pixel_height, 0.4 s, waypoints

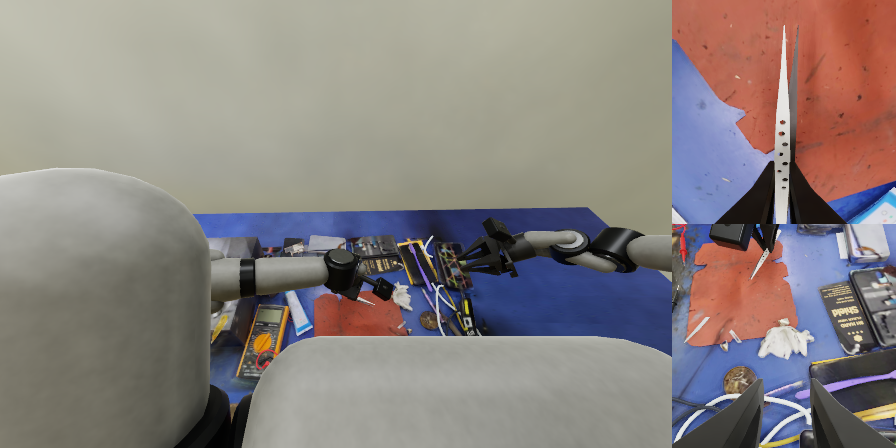R 314 470 316, -78 62 6, 7 -1 100, 27. L 33 597 302, 0 100 1, -39 1 -92, 8. Base. Camera 659, 0 72 69, 100 1 0

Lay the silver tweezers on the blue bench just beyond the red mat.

R464263188500500500501 L337283055499460500492 B500500500
